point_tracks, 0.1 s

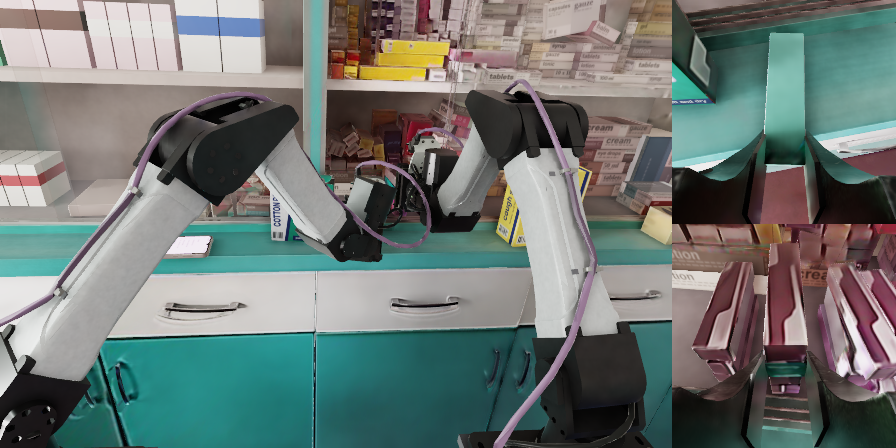R 156 -71 934, -18 -37 91, 98 -5 17, 29. L 50 47 823, 9 -9 99, 99 9 -8, 27. Camera 406, 3 -90 -44
0: (422.7, 211.0, 0.825)
1: (393.1, 193.8, 0.930)
2: (413.3, 193.1, 0.938)
10: (358.6, 256.7, 0.704)
11: (371.8, 247.9, 0.822)
12: (348.8, 245.6, 0.825)

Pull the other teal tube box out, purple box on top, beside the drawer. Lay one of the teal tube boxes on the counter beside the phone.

0: (424.9, 198.9, 0.813)
1: (396.1, 182.8, 0.919)
2: (413.7, 182.3, 0.926)
10: (359.2, 241.1, 0.685)
11: (370.9, 234.3, 0.803)
12: (350.7, 232.4, 0.806)
